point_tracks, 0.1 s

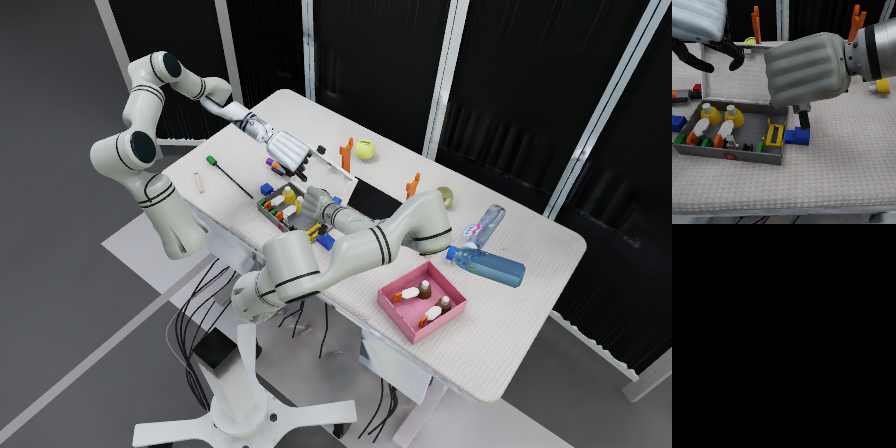R -18 -21 1370, 33 43 84, -82 -31 48, 29, tips -16 96 110, -32 121 134, -29 87 77, -41 86 60, -60 81 54. L -107 -133 1402, 6 71 70, 70 47 -54, 29, tips 17 94 112, 42 118 139, 36 84 80, 49 85 63, 64 81 53. Camera 1150, 0 -64 -77
0: (313.6, 195.4, 1.269)
1: (336.9, 219.2, 1.358)
2: (322.4, 213.7, 1.381)
3: (-0.016, 0.096, 0.110)
4: (-0.032, 0.121, 0.134)
5: (-0.029, 0.087, 0.077)
6: (-0.041, 0.086, 0.060)
7: (-0.060, 0.081, 0.054)
10: (292.7, 141.0, 1.318)
11: (303.7, 180.2, 1.389)
12: (292.0, 172.9, 1.415)
13: (0.017, 0.094, 0.112)
14: (0.042, 0.118, 0.139)
15: (0.036, 0.084, 0.080)
16: (0.049, 0.085, 0.063)
17: (0.064, 0.081, 0.053)

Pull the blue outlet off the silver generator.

0: (314.9, 200.8, 1.261)
1: (336.2, 218.0, 1.360)
2: (330.1, 216.0, 1.369)
3: (-0.016, 0.096, 0.111)
10: (296.4, 138.3, 1.297)
11: (309.7, 178.9, 1.363)
12: (296.8, 170.7, 1.396)
14: (0.042, 0.118, 0.138)
